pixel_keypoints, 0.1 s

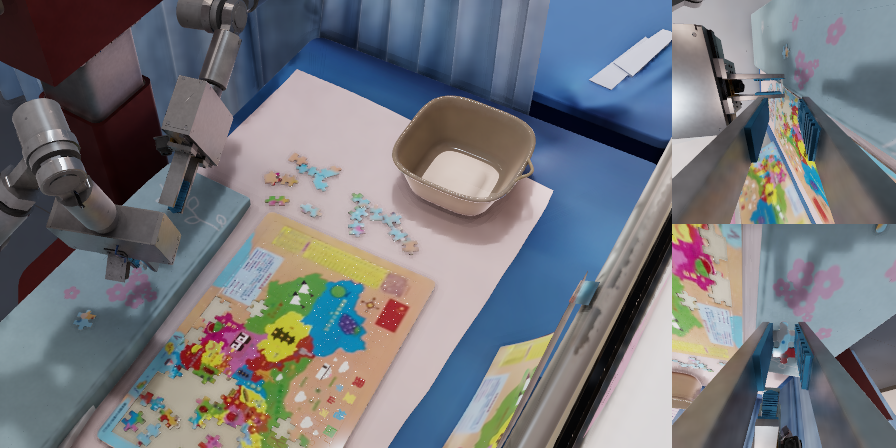R -272 51 1186, 9 34 94, -98 -15 15, 19. L -237 -34 1215, -28 94 -19, 14 23 96, 26. Camera 1051, 0 -63 -77

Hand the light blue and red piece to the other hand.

R282511500322555500300548500 L362354499341473497331462500
